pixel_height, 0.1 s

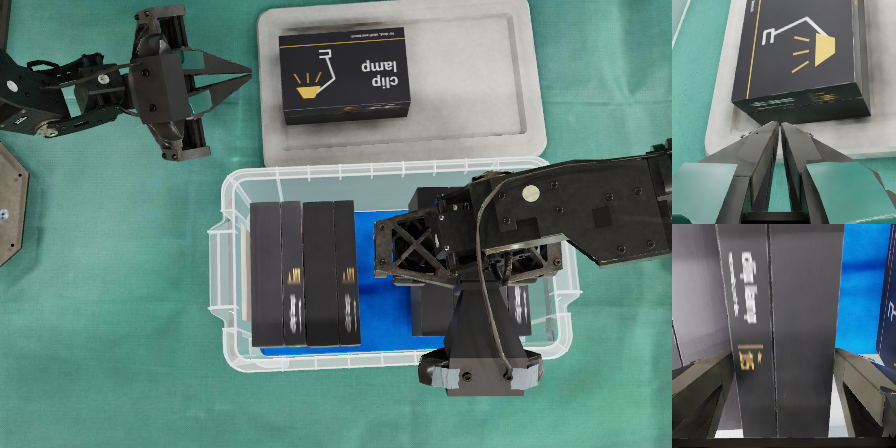R 99 656 88, -1 100 -1, -100 -1 0, 52. L -107 708 297, 81 47 33, 13 41 -90, 0. Camera 790, -1 98 18, 100 1 0

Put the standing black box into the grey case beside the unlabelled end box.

R451265129500499497459 L241076080500500501500
